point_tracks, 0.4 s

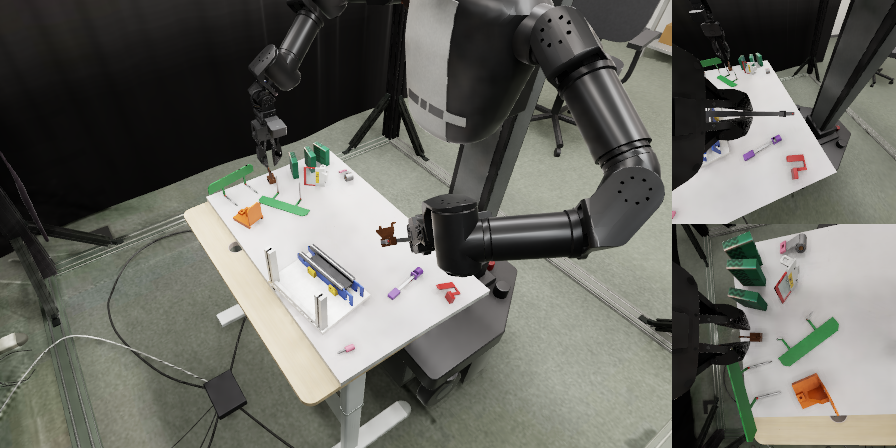R -220 -203 1471, 0 72 70, -88 33 -34, 21. L 189 38 1089, -4 12 99, 17 98 -11, 10. Camera 964, 0 -72 -70
0: (266.8, 133.2, 1.388)
1: (276.4, 162.1, 1.478)
2: (265.0, 165.6, 1.464)
10: (423.1, 234.7, 0.969)
11: (412.8, 245.1, 1.087)
12: (410.6, 233.2, 1.090)

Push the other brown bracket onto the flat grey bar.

0: (266.7, 135.3, 1.392)
1: (276.2, 164.2, 1.482)
2: (264.7, 167.6, 1.468)
10: (423.1, 234.6, 0.969)
11: (412.4, 243.1, 1.087)
12: (410.9, 235.2, 1.090)
